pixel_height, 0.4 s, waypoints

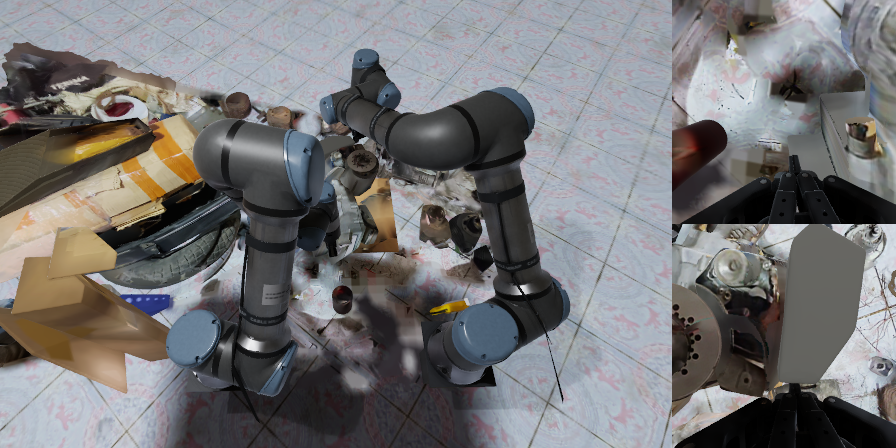R 53 928 902, -7 100 -5, -54 0 84, 0. L -33 1109 543, 7 99 -13, -15 13 98, 0. Camera 1206, -2 86 51, 100 2 0

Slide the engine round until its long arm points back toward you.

R352140278500494501501 L336252101501495499500
